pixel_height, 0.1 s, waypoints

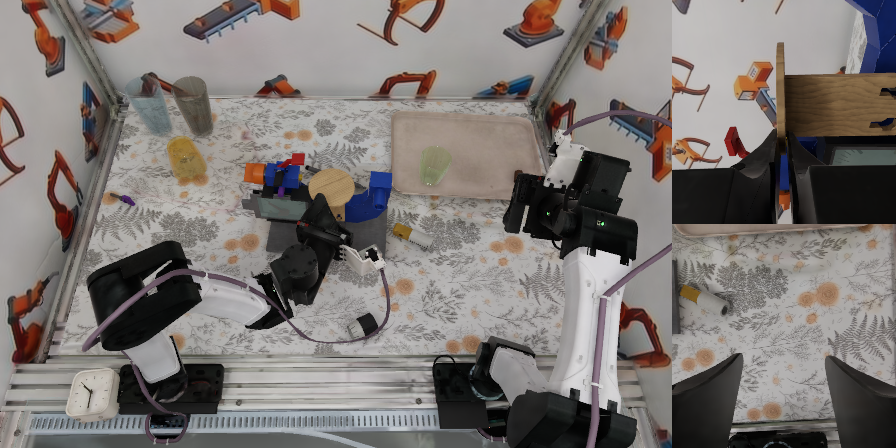R 360 715 417, 2 73 69, 99 6 -9, 67. L -12 752 472, 37 0 93, 5 100 -2, 5. Camera 954, 2 87 49, 100 -2 0

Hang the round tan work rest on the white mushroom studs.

R534221234502498494499 L321204198504498504495
